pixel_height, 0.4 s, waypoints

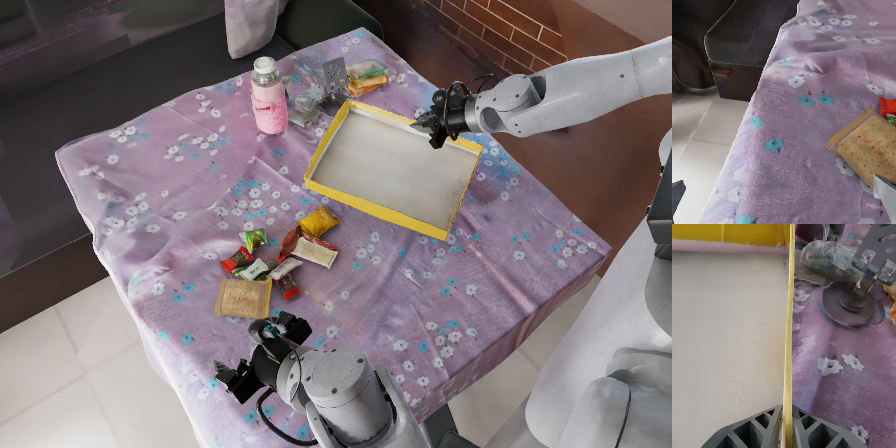R 184 828 884, -67 60 45, 42 -20 89, 3. L -130 776 344, -65 57 51, 64 3 77, 83. Camera 959, 1 80 59, 100 -2 0

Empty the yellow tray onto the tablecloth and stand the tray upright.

R422136056481517509497
